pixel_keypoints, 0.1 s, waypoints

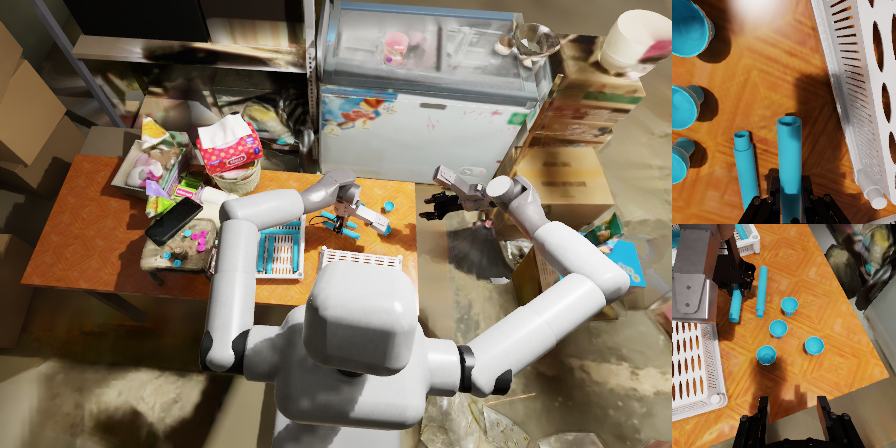R 277 -48 1242, -63 12 77, 38 -82 44, 45. L 19 18 1356, -2 46 89, -42 80 -43, 18. Camera 1257, 1 -46 -89

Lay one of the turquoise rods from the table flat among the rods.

R623467499586489499592464499 L507478490504509493507499489
